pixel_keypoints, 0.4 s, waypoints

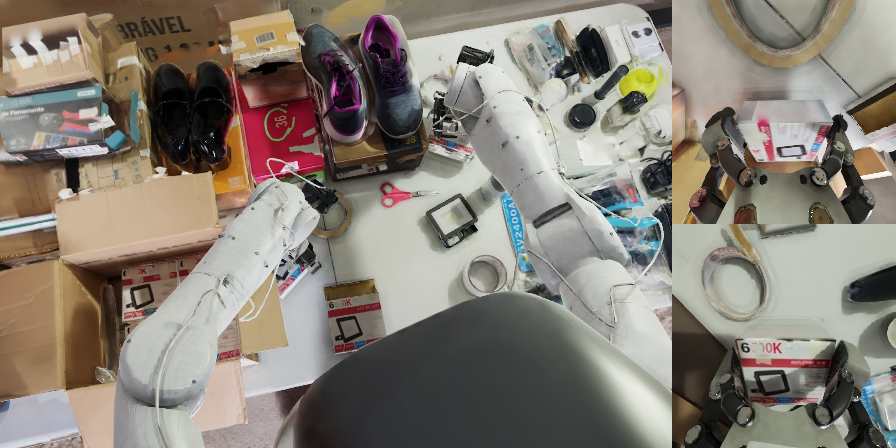R 270 -231 1127, 11 -4 99, 94 32 -9, 116. L -88 54 1057, -1 28 96, 75 64 -18, 113. Camera 1061, 0 -28 -96

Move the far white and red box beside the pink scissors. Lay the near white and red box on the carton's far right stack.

R655293407613298417675326417 L495500448508568452484480458
